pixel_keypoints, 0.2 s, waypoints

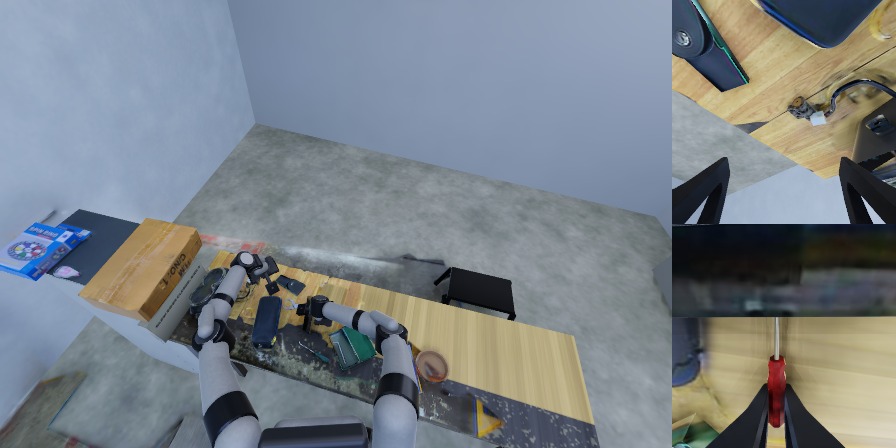R -44 406 1223, 2 68 74, 13 -73 67, 9. L -299 209 1211, -17 43 89, -84 41 -36, 69. Camera 1184, -2 -68 -73

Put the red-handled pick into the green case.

R488623487489647492490641485 L426562500417584498439567502
